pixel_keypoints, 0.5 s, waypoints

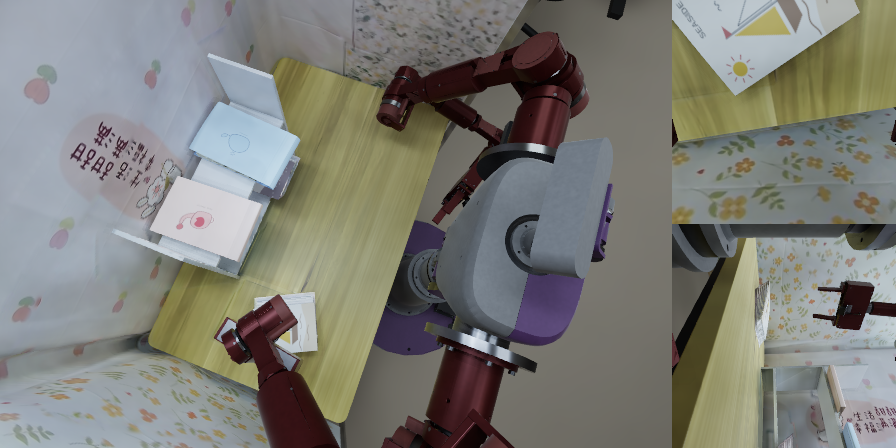R 311 -28 1021, -64 73 -24, 4 -28 -96, 92. L -146 286 789, 0 36 93, 88 44 -17, 92. Camera 1043, 0 -23 -97

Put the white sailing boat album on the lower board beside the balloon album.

R625444532598493534608479545 L422690507454710506413673506
